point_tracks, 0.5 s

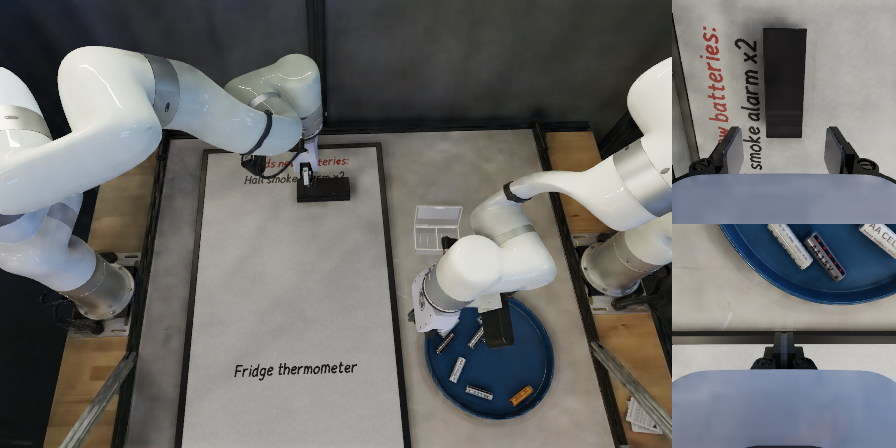R 155 177 901, -13 44 89, 4 90 -44, 0. L -60 -116 1014, 1 43 90, 5 90 -43, 66. Camera 979, -1 -43 -90
0: (437.6, 297.9, 0.794)
1: (416.6, 311.5, 0.905)
2: (417.8, 321.8, 0.897)
10: (304.0, 136.6, 0.906)
11: (308.4, 187.4, 0.996)
12: (307.6, 153.4, 1.033)

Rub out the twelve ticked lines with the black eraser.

done
